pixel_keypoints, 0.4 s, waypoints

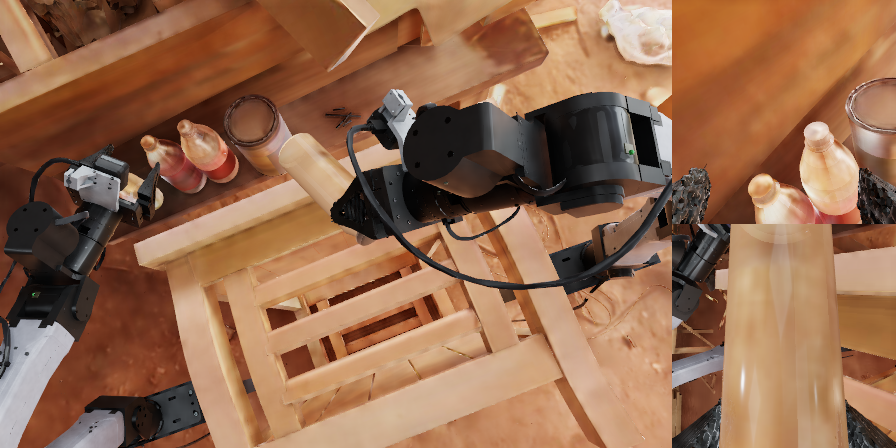R 22 -16 524, -70 15 70, 68 -16 72, 51. L -320 -98 730, 27 -84 47, 92 36 12, 75. Camera 890, -9 -25 -97

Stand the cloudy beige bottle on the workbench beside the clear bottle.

R529324539416339487444381470 L272472367361400361299325284
